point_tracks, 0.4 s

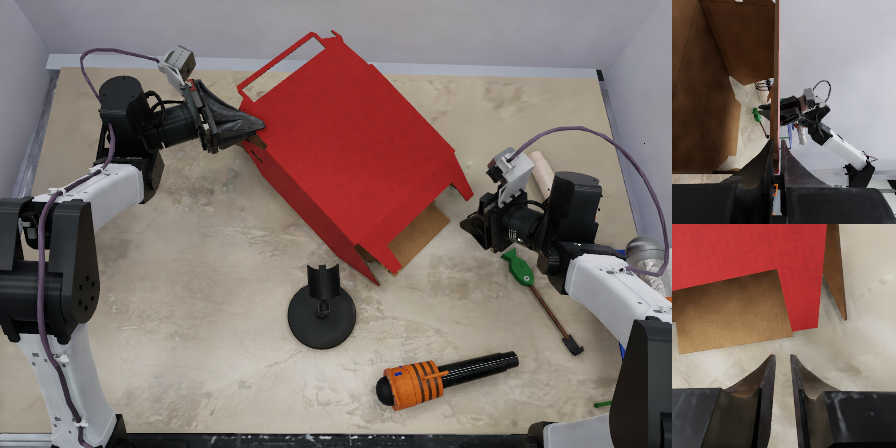R 229 -7 884, -58 -35 73, 78 -50 38, 15. L -128 -160 819, 91 -34 24, 14 -29 -95, 2. Camera 862, 3 -41 -91
0: (529.9, 246.7, 0.796)
1: (462.7, 224.9, 0.877)
2: (476.5, 214.9, 0.890)
10: (181.0, 146.0, 0.790)
11: (255.1, 119.4, 0.808)
12: (255.3, 126.2, 0.829)

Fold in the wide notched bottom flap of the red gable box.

0: (508.8, 269.1, 0.737)
1: (440.5, 240.0, 0.818)
2: (455.9, 231.2, 0.833)
10: (187.5, 142.5, 0.774)
11: (261.0, 114.0, 0.805)
12: (259.7, 119.9, 0.823)
